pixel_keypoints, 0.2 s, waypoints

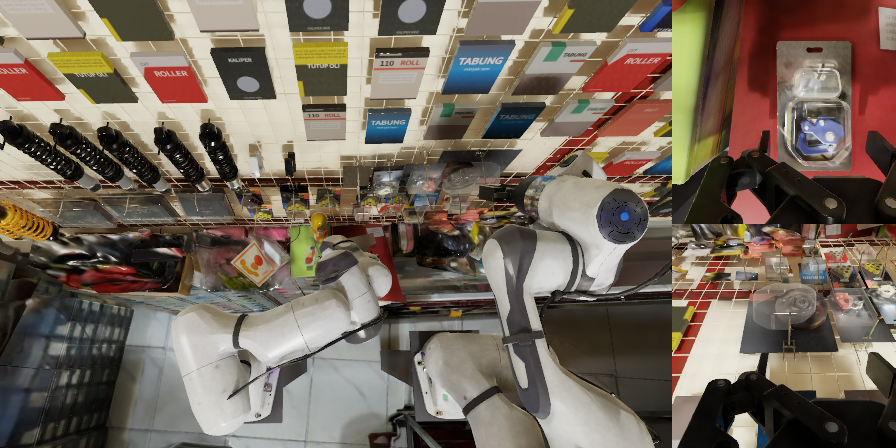R 361 -74 830, 0 -19 98, -100 1 0, 88. L 89 147 1567, -7 3 100, 98 -21 7, 88. Camera 1640, -1 -30 -95

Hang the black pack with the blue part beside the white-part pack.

R696458500695448500642449500 L526557506530551505514556507
